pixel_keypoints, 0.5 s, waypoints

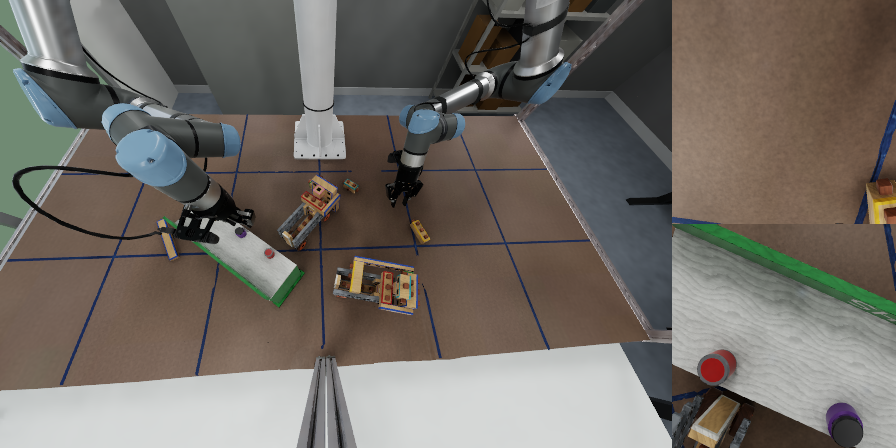R -277 -3 600, 2 33 94, -99 -14 7, 46. L 246 -80 803, -2 71 70, 98 -13 17, 46. Camera 809, 5 -42 -91

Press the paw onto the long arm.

R316480497360504502341508488 L593458527592486538577495532
